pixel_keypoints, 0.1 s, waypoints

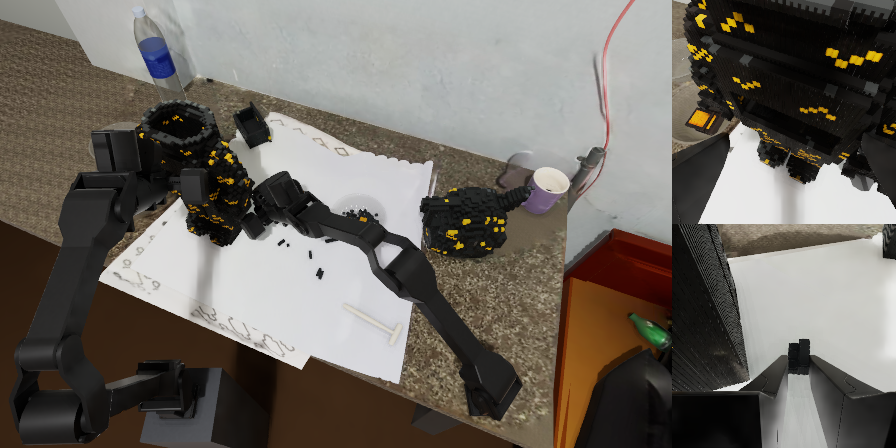R -203 -50 1014, -65 -16 74, 65 -61 44, 11. L -325 -86 743, -2 -28 96, 100 0 3, 86. Camera 861, 1 -56 -83

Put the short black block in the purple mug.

R476451521451445530458440525 L307453500362435500308434500
